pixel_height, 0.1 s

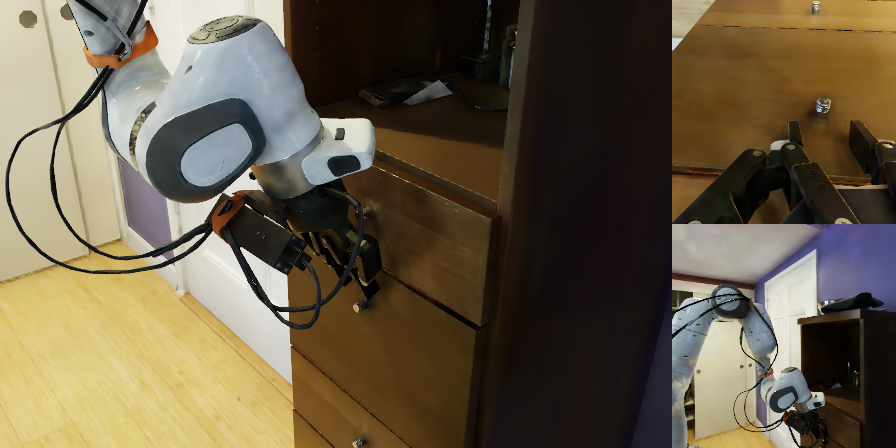R 26 449 718, 38 91 20, -62 9 78, 39. Camera 513, 0 46 89, 100 0 0

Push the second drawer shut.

R368277065502499495501
